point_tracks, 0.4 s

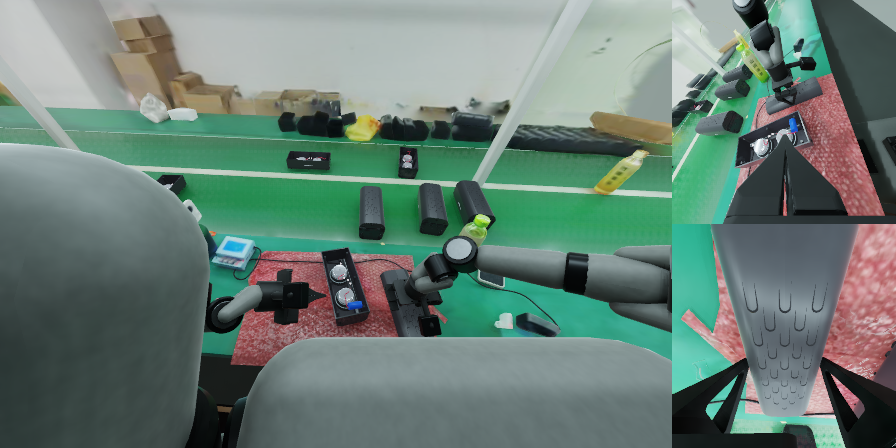R 201 226 643, -2 66 76, -99 9 -10, 88. L -34 156 493, 86 15 48, 1 95 -31, 0. Base. Camera 638, 1 -70 -71
0: (419.2, 284.4, 0.552)
1: (424.8, 301.1, 0.648)
2: (388.3, 305.9, 0.637)
10: (264.7, 296.1, 0.435)
11: (320.5, 300.5, 0.490)
12: (320.6, 290.9, 0.496)
base: (0.000, 0.000, 0.000)

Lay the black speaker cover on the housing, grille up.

0: (418.1, 283.7, 0.544)
1: (422.9, 301.9, 0.638)
2: (387.9, 306.3, 0.627)
10: (264.5, 296.1, 0.435)
11: (320.4, 300.5, 0.490)
12: (320.5, 290.9, 0.496)
base: (0.000, 0.000, 0.003)
